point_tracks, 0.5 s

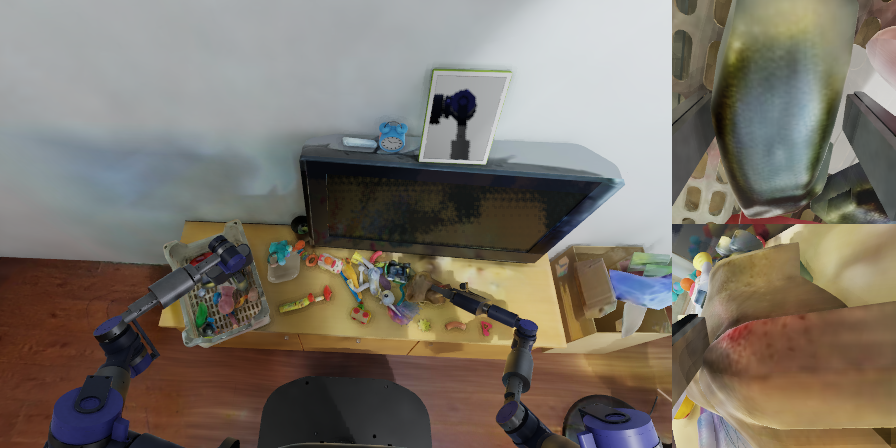R 370 229 1443, -75 -31 58, 58 10 81, 67. L -358 191 1461, -3 43 90, -78 55 -29, 56. Camera 1436, 0 -47 -88
0: (470.9, 301.8, 1.374)
1: (434.5, 288.1, 1.408)
2: (443.5, 287.5, 1.478)
10: (230.9, 265.6, 1.353)
11: (228.6, 282.9, 1.450)
12: (246.4, 270.5, 1.472)

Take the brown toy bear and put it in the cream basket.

0: (471.6, 296.2, 1.332)
1: (434.3, 282.8, 1.369)
2: (442.5, 282.8, 1.434)
10: (227.9, 259.8, 1.302)
11: (225.9, 278.1, 1.400)
12: (244.1, 265.6, 1.421)
